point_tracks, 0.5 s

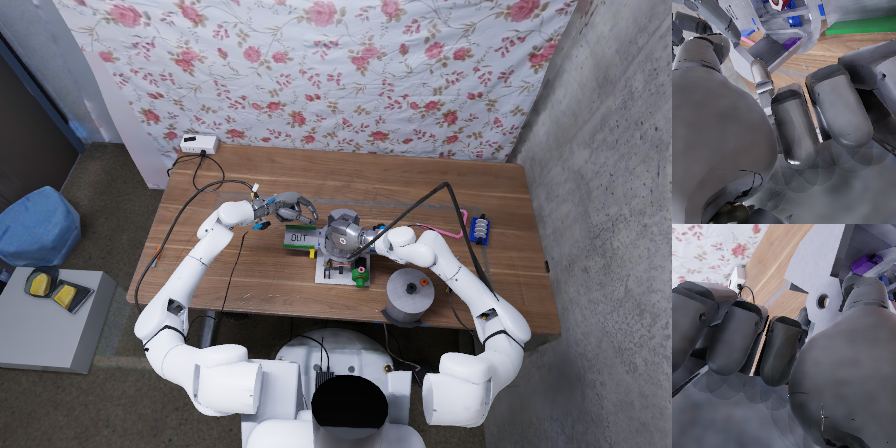R 27 10 1257, 2 -50 86, 100 7 2, 37, tips -60 -141 229, -59 -190 232, -21 -142 134, -1 -145 130, 17 -145 120. L -69 -12 1240, 69 68 25, 17 -50 85, 23, tips -75 150 215, -75 183 215, -35 150 115, -15 151 116, 7 157 113. Camera 1264, 2 -51 -86
0: (344.4, 247.3, 1.153)
1: (335.5, 226.4, 1.256)
2: (353.0, 227.5, 1.258)
3: (-0.060, -0.141, 0.229)
4: (-0.059, -0.190, 0.232)
5: (-0.021, -0.142, 0.134)
6: (-0.001, -0.145, 0.130)
7: (0.017, -0.145, 0.120)
10: (287.7, 194.4, 1.210)
11: (316.1, 217.1, 1.258)
12: (313.1, 223.7, 1.222)
13: (-0.075, 0.150, 0.215)
14: (-0.075, 0.183, 0.215)
15: (-0.035, 0.150, 0.115)
16: (-0.015, 0.151, 0.116)
17: (0.007, 0.157, 0.113)

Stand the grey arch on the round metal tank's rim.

0: (344.4, 248.5, 1.155)
1: (332.8, 227.3, 1.259)
2: (356.0, 229.0, 1.260)
3: (-0.064, -0.134, 0.230)
4: (-0.061, -0.196, 0.232)
10: (287.7, 194.4, 1.210)
11: (316.1, 217.0, 1.259)
12: (313.0, 223.8, 1.221)
13: (-0.075, 0.151, 0.215)
14: (-0.074, 0.182, 0.215)
